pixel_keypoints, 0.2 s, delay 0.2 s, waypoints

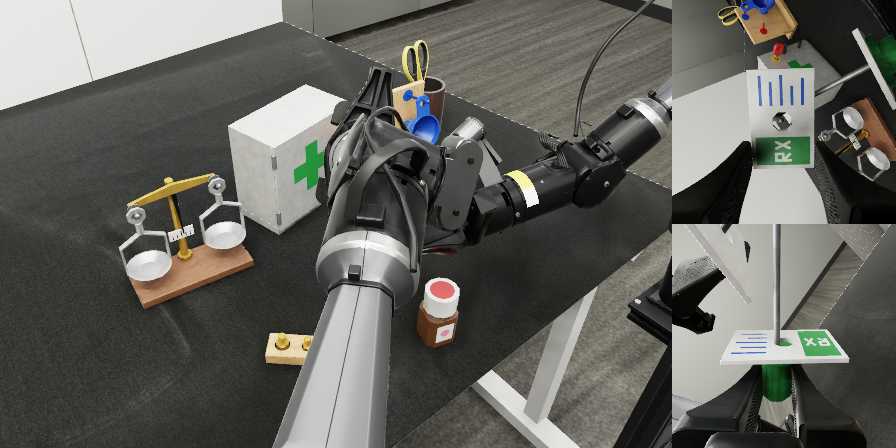R 69 17 646, -93 33 -17, -11 21 97, 20. L 17 -69 614, -8 -16 98, -25 96 13, 43. Camera 685, -1 -77 -64

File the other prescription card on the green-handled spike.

R660475521568530533561532514 L528398517508434513521351516
